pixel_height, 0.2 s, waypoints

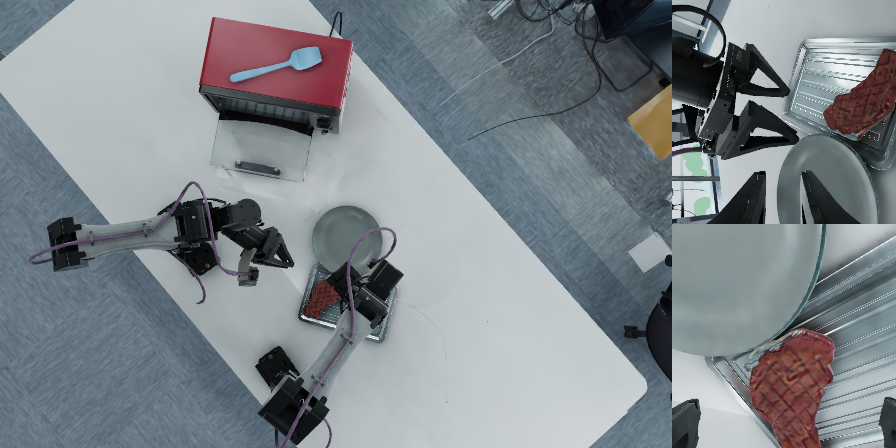R 27 1262 -71, -18 97 15, 63 24 -74, 81. L -117 1162 -12, 71 46 -54, -61 79 -12, 15. Camera 1358, 0 100 7, 100 0 0

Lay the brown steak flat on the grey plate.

R339293101491505489503 L287263197500499498499
